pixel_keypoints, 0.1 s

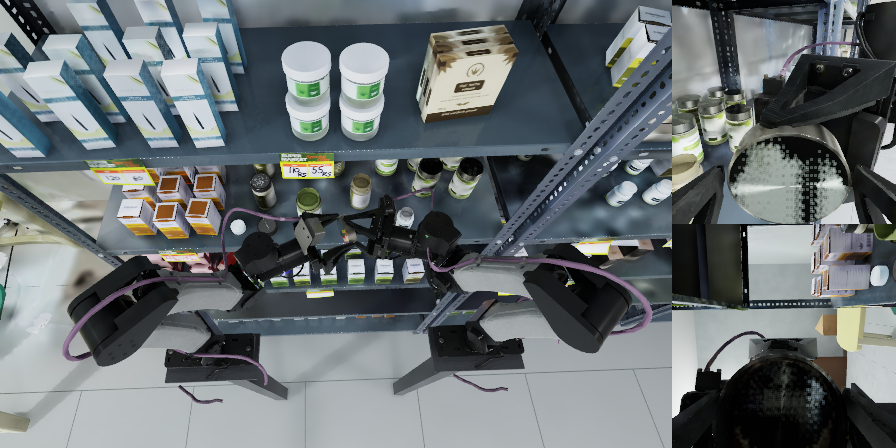R 29 8 788, -96 -24 14, 1 48 87, 62. L 11 17 783, 90 -40 19, 44 79 -43, 72. Camera 905, 0 -48 -88

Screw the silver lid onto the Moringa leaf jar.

R568526500514494507513517493 L454547500513532506498493494
